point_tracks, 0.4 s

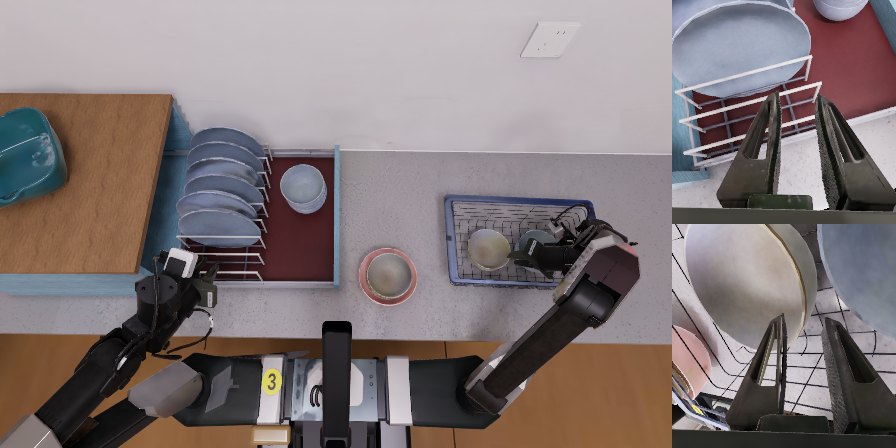R 456 88 985, -43 10 90, 75 59 29, 20. L -255 84 780, 25 -53 81, 95 28 -11, 20. Camera 1025, 1 -38 -92
0: (561.2, 258.1, 0.877)
1: (511.4, 254.4, 0.979)
2: (521.2, 263.3, 0.991)
10: (173.0, 308.0, 0.682)
11: (217.3, 268.9, 0.778)
12: (199.2, 263.1, 0.782)

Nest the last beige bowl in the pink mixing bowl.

0: (554.5, 258.0, 0.895)
1: (506.7, 255.0, 0.997)
2: (513.7, 261.5, 1.006)
10: (173.1, 308.0, 0.682)
11: (217.5, 268.9, 0.778)
12: (199.0, 263.0, 0.782)
